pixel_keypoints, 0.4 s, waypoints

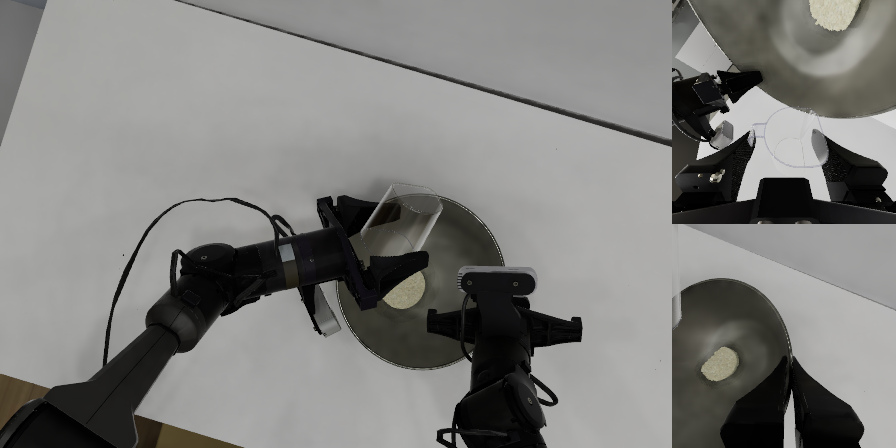R 198 77 816, 21 -46 86, 97 4 -22, 3. L 78 15 787, 95 -21 21, -30 -65 70, 78. Camera 953, 0 -4 -100

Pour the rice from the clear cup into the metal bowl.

R665690500657596500673597501 L431537497522490499539488499
